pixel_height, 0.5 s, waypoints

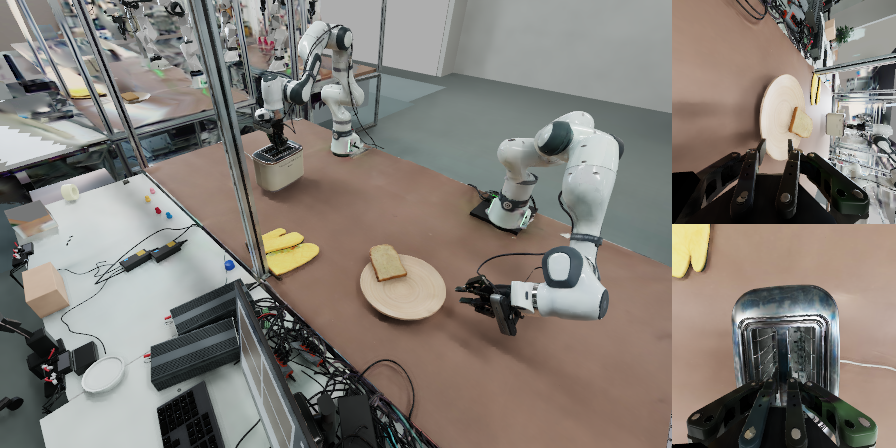R -288 711 1511, 0 100 3, -78 -2 62, 11. L 390 795 663, -64 54 54, -40 -84 37, 34. Camera 925, 0 61 79, 100 0 0

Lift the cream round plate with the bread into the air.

R282153215497501499489 L457308071510498507499
